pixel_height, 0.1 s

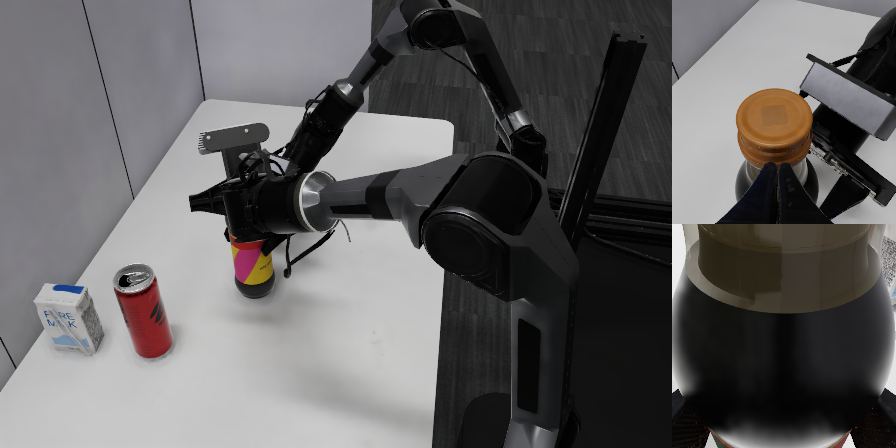R -135 635 711, -47 35 -81, -87 0 50, 61. L -125 517 682, -18 53 83, 97 -1 22, 0. Camera 741, 0 65 76, 100 0 0

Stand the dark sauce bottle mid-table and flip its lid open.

R250241102502500498460 L243184231499498501500
